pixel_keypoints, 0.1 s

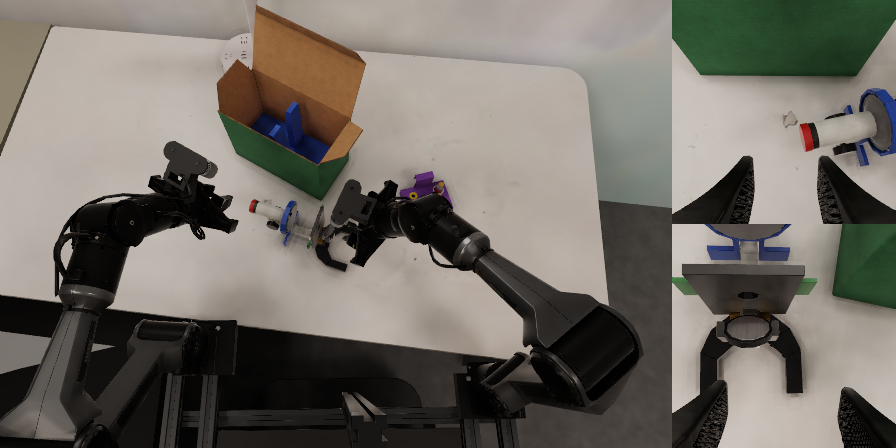R 39 1 801, -41 5 91, 41 -89 23, 59. L -210 -49 737, 32 -21 92, 86 48 -19, 32. Camera 878, 0 -34 -94

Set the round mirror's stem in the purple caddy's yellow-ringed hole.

R544493499504534492519476501 L334471489392457489370440487
